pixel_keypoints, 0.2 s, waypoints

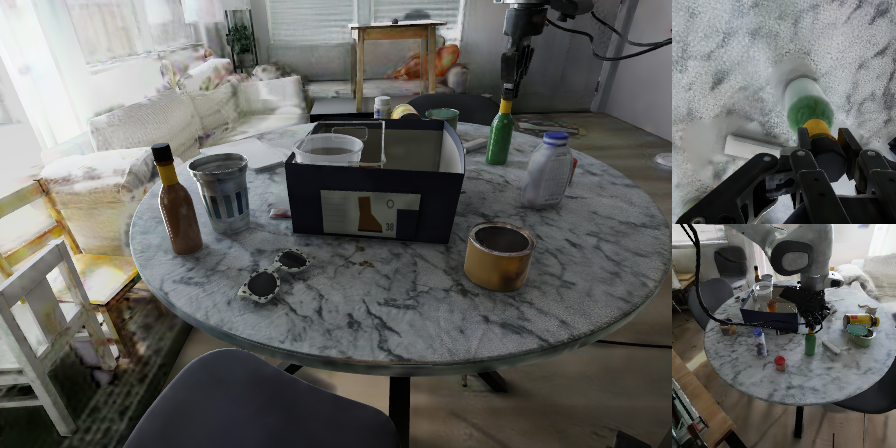R 382 -285 826, 4 86 50, -64 41 -65, 27. Camera 340, -4 -87 -50

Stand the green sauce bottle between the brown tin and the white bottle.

R685214501675305490672308511
